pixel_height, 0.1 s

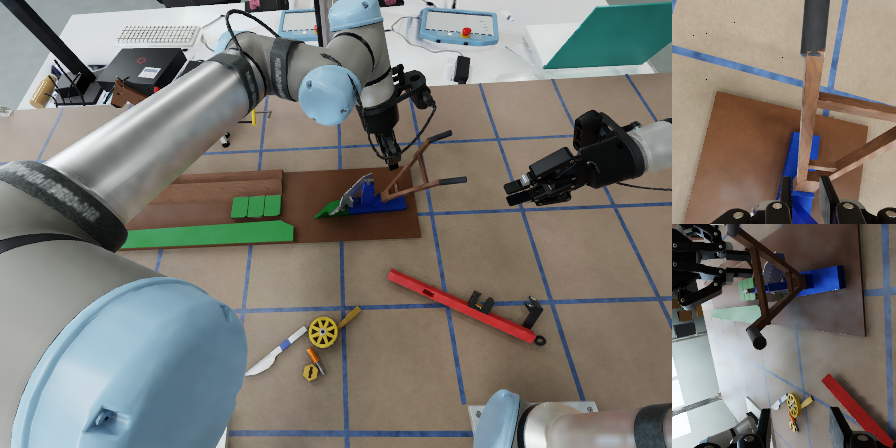R 315 482 272, -86 49 -11, 50 86 -11, 43. L 103 543 399, 29 94 -16, 22 -23 -95, 23. Camera 696, -4 91 41, 100 5 0

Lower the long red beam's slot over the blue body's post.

R513194213500500500499 L374163197496481503501
